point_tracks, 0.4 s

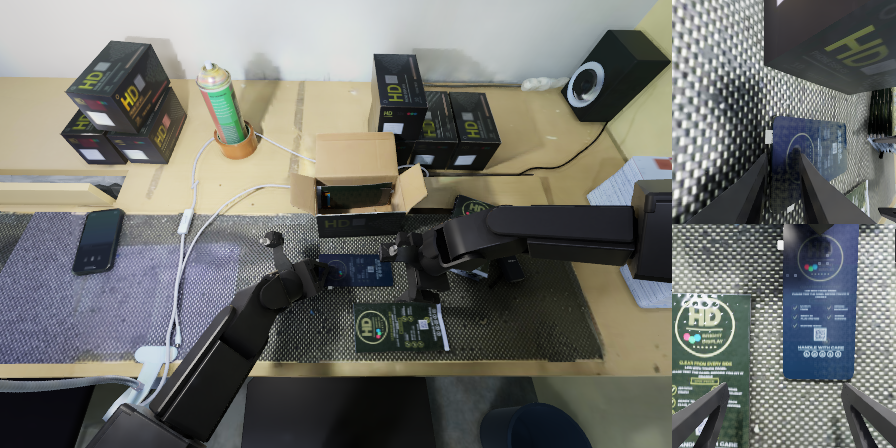R 125 105 592, -45 46 76, -4 -86 50, 86. L -33 97 627, 55 -18 82, 74 -36 -57, 25. Base. Camera 624, 2 -48 -88
0: (442.9, 253.7, 0.500)
1: (403.0, 303.7, 0.566)
2: (395.4, 252.7, 0.619)
10: (279.9, 290.4, 0.529)
11: (327.8, 267.1, 0.614)
12: (312.8, 272.8, 0.640)
base: (0.000, 0.000, 0.000)

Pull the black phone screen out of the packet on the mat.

0: (438.6, 241.8, 0.509)
1: (398.9, 291.3, 0.575)
2: (392.2, 241.8, 0.627)
10: (279.4, 291.6, 0.523)
11: (322.5, 268.0, 0.618)
12: (307.8, 272.6, 0.637)
base: (0.000, 0.000, 0.001)
